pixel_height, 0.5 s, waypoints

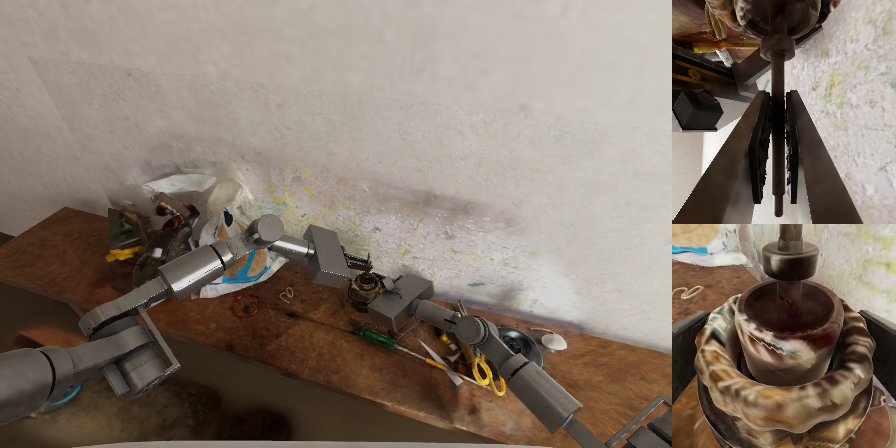R 89 733 586, -63 37 68, 74 1 68, 79. L 86 655 588, 84 51 18, -21 0 98, 7. Base. Camera 809, 0 65 76, 100 0 0

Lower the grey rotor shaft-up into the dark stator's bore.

R366286074499500500459 L368266155500500500493 B500500500
